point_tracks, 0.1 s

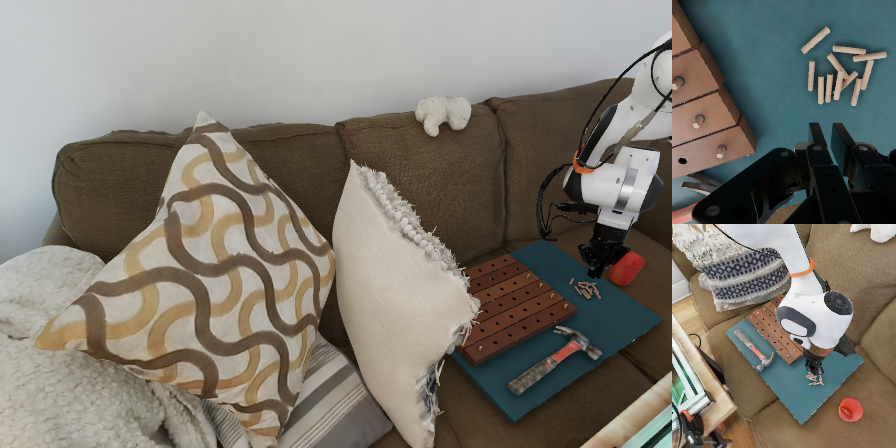R 691 130 1121, -3 89 46, 99 -3 12, 13. Camera 880, 5 -80 -60
0: (609.6, 233.3, 1.067)
1: (589.3, 273.2, 1.119)
2: (600.7, 272.6, 1.123)

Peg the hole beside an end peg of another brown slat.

0: (609.2, 233.1, 1.066)
1: (588.7, 272.9, 1.118)
2: (600.1, 272.4, 1.122)
